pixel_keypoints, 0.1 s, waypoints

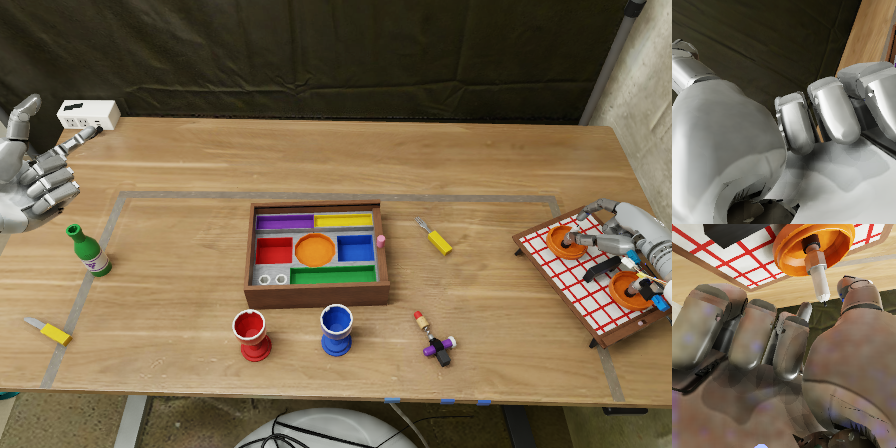R 464 8 940, -48 18 86, -57 68 -46, 33, tips -64 -144 228, -62 -188 229, -31 -147 129, -10 -149 125, 9 -156 117. L -355 -134 655, 75 -66 0, 15 16 98, 95, tips -64 111 217, -67 226 217, -20 150 122, 1 151 118, 20 157 110. Camera 889, 0 -59 -80

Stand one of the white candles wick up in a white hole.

R798490509740495507732520510 L171440502263372502206325502
